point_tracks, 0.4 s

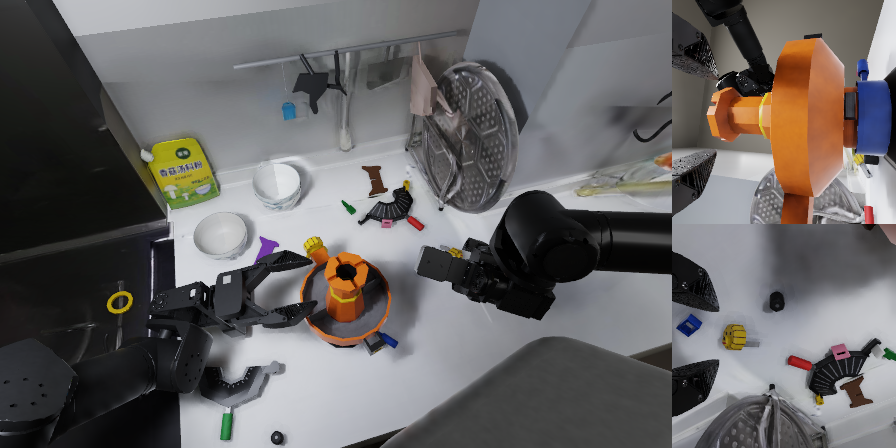R 259 79 768, 5 -6 100, 29 -95 -7, 50. L -39 97 627, 97 -22 -10, -13 -82 56, 71. Camera 766, 0 -56 -83
0: (481.6, 273.8, 0.648)
1: (456.4, 278.3, 0.770)
2: (467.0, 246.4, 0.765)
10: (245.2, 295.9, 0.639)
11: (310.3, 258.0, 0.652)
12: (315.5, 306.8, 0.602)

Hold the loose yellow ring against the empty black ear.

0: (475.6, 273.3, 0.664)
1: (454.8, 276.6, 0.787)
2: (466.5, 246.4, 0.780)
10: (245.2, 295.8, 0.638)
11: (310.3, 258.0, 0.652)
12: (315.5, 306.7, 0.601)
